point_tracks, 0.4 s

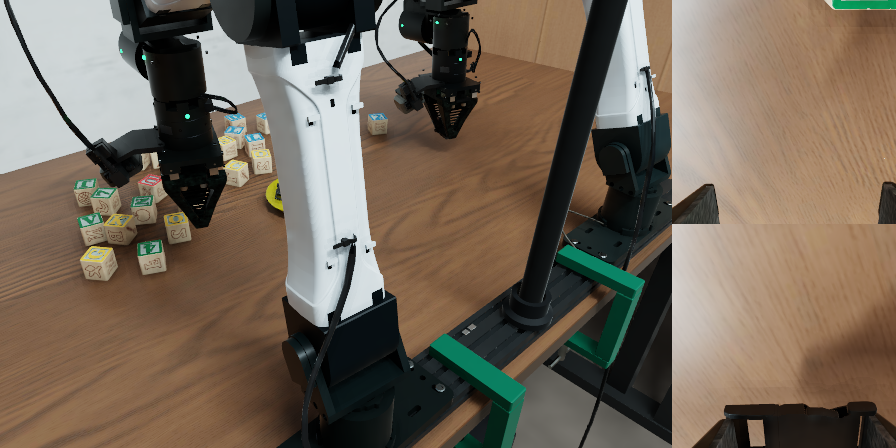R 196 -171 980, 6 86 50, -34 -46 82, 42. L -166 -21 660, 0 83 56, -31 -53 79, 55. Camera 456, 0 -83 -56
0: (449.5, 59.9, 0.920)
1: (455.3, 133.7, 0.955)
2: (437.7, 122.9, 1.006)
10: (182.8, 112.3, 0.593)
11: (194.6, 191.5, 0.690)
12: (201.8, 223.1, 0.631)

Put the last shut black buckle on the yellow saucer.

0: (428.4, 50.6, 0.875)
1: (428.0, 127.7, 0.918)
2: (416.1, 115.1, 0.964)
10: (182.9, 112.5, 0.593)
11: (194.7, 191.8, 0.690)
12: (201.9, 223.3, 0.631)
